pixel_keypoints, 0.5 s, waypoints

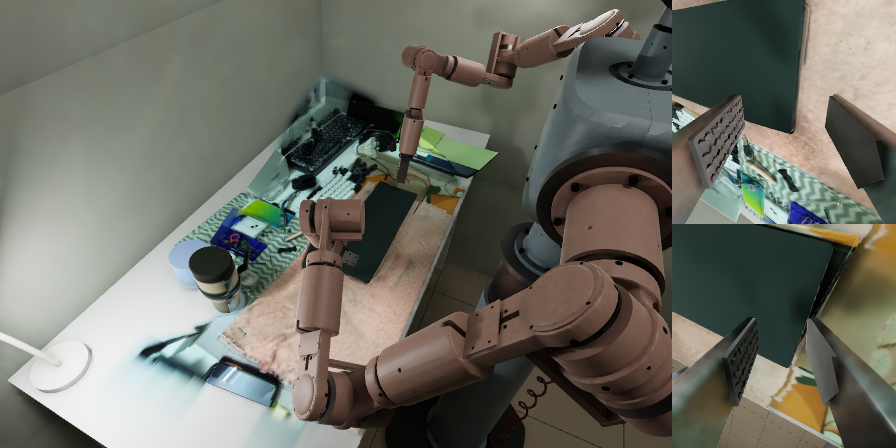R 193 -141 1224, -13 89 44, 16 -42 89, 34. L 5 90 996, 16 32 94, -38 89 -24, 57. Camera 822, 0 -72 -69

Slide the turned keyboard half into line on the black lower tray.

R571377497562440504564428507 L500526519501573510512537515
